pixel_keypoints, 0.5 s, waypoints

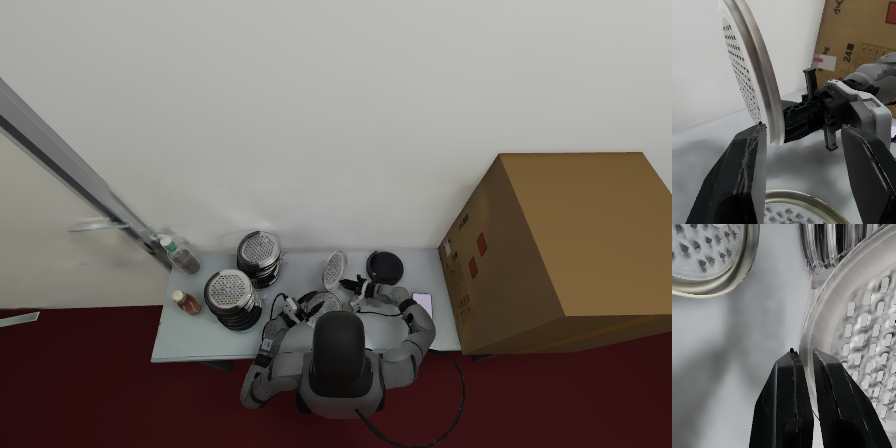R 22 218 1180, -88 -15 45, -23 -70 -68, 7. L -61 251 1083, 79 -57 22, 58 60 -54, 39. Camera 1197, 1 -50 -87

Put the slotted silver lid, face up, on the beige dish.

R537600508506590492505587497 L453643500488622496477599501
